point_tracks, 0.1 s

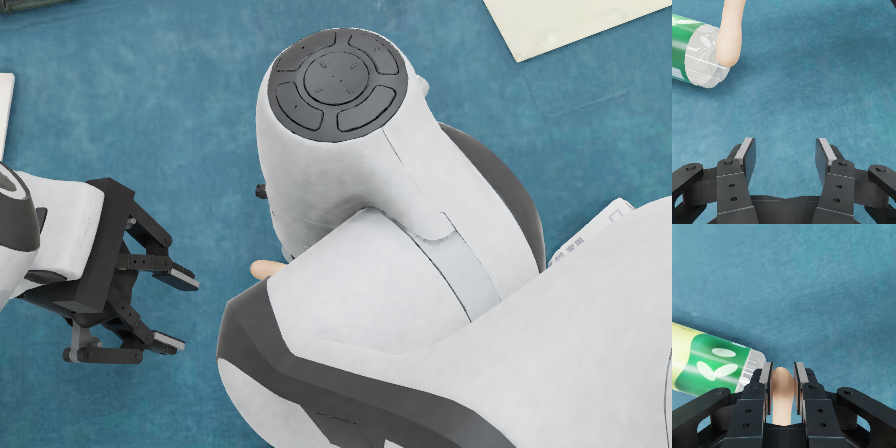R 3 44 765, 1 35 94, -16 93 -34, 16. L -139 73 796, 57 38 73, -18 92 -34, 45. Camera 838, 0 -34 -94
0: (338.6, 228.1, 0.652)
1: (343.0, 258.2, 0.771)
2: (335.9, 299.6, 0.759)
10: (60.5, 260.9, 0.708)
11: (162.2, 347.6, 0.785)
12: (180.2, 274.5, 0.807)

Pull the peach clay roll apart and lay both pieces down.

0: (313.8, 267.1, 0.654)
1: (319.3, 300.8, 0.770)
2: (314.9, 324.4, 0.763)
10: (60.6, 261.0, 0.708)
11: (162.3, 347.5, 0.785)
12: (180.2, 274.7, 0.807)
